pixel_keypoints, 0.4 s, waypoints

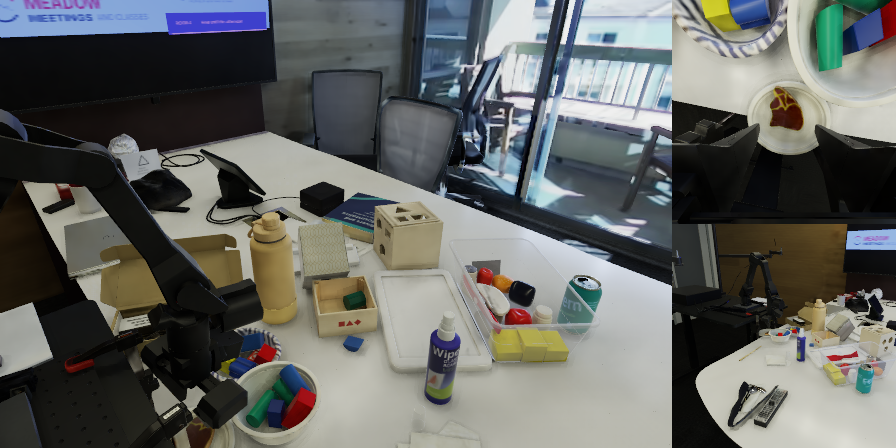R -223 291 653, -9 88 46, 79 35 -51, 66. Camera 638, -1 -89 -46

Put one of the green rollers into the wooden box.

R355680492343741495378791491
